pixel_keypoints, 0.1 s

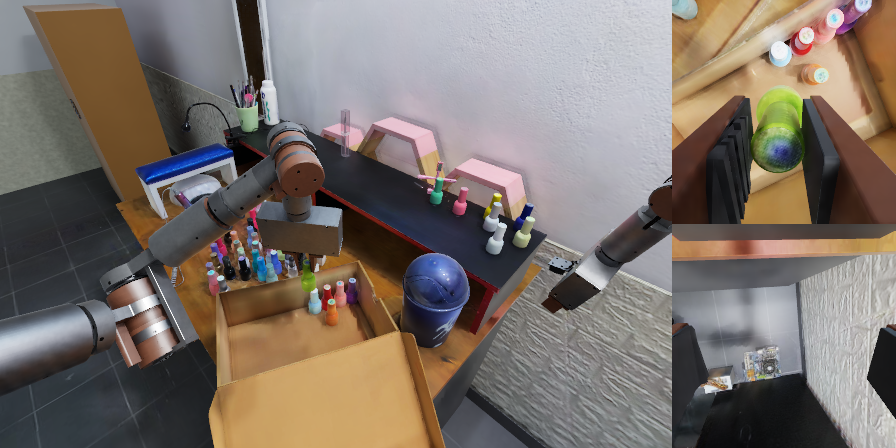R 459 142 651, 1 60 80, 78 -50 37, 72. L -60 80 655, 3 68 73, 99 10 -13, 19. Base. Head 0 37. Camera 676, 0 -80 -61

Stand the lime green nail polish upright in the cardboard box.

L487510470498572474483568473 B500500500
